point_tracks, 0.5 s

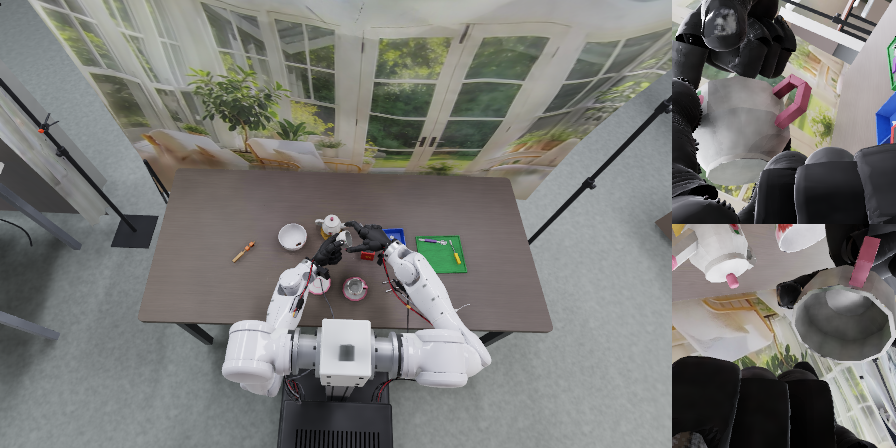R 57 52 1339, -95 20 23, 11 93 -35, 74, tips -18 -96 203, -8 -193 200, -3 -123 118, 10 -123 107, 24 -121 99. L 39 70 1342, 77 -49 -41, 35 -22 91, 56, tips -37 105 201, -32 175 200, -28 122 116, -12 121 111, 6 120 103. Camera 1408, 2 -49 -87
0: (384.0, 231.9, 1.312)
1: (350.0, 226.3, 1.355)
2: (353.2, 250.6, 1.323)
3: (-0.018, -0.096, 0.203)
4: (-0.008, -0.193, 0.200)
5: (-0.003, -0.123, 0.118)
6: (0.010, -0.123, 0.107)
7: (0.024, -0.121, 0.099)
10: (321.8, 258.1, 1.392)
11: (349.9, 240.6, 1.377)
12: (343.2, 246.2, 1.307)
13: (-0.037, 0.105, 0.201)
14: (-0.032, 0.175, 0.200)
15: (-0.028, 0.122, 0.116)
16: (-0.012, 0.121, 0.111)
17: (0.006, 0.120, 0.103)

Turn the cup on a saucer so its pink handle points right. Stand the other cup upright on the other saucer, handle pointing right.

0: (380.4, 233.3, 1.323)
1: (346.8, 227.4, 1.368)
2: (350.0, 252.2, 1.334)
10: (321.9, 258.2, 1.392)
11: (348.1, 242.1, 1.357)
12: (345.2, 244.6, 1.327)
13: (-0.038, 0.105, 0.201)
